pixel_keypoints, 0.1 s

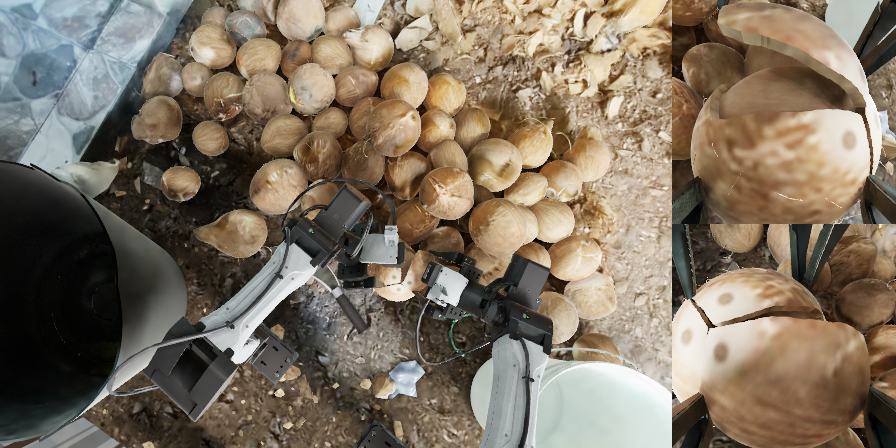R 177 98 824, -64 -32 70, 41 -91 -4, 81. L 88 79 838, 66 33 68, -10 93 -36, 81. Camera 1099, 0 -16 -99

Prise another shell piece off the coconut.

R652629477587618477606556479 L503527494548569495540530491
